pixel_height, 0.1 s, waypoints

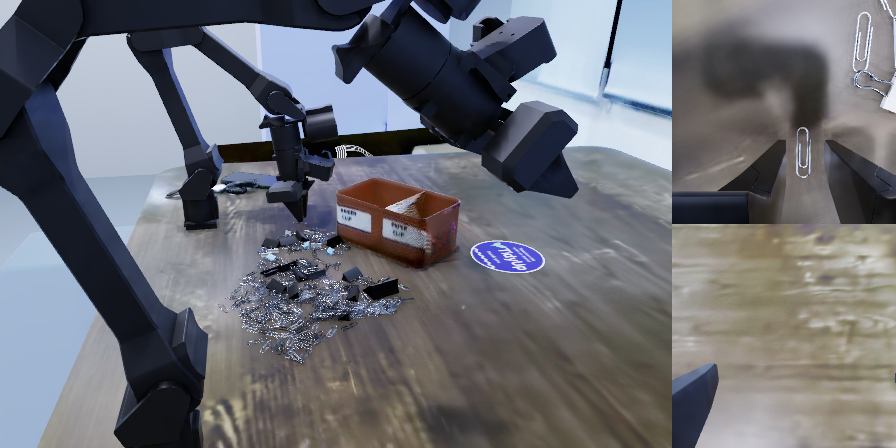R 181 144 455, 77 62 15, 19 1 -98, 86. L -73 414 1007, 16 99 -3, -21 0 -98, 19. Camera 435, 0 40 92, 100 0 0

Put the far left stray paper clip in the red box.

R536170291 L301218013500501500499
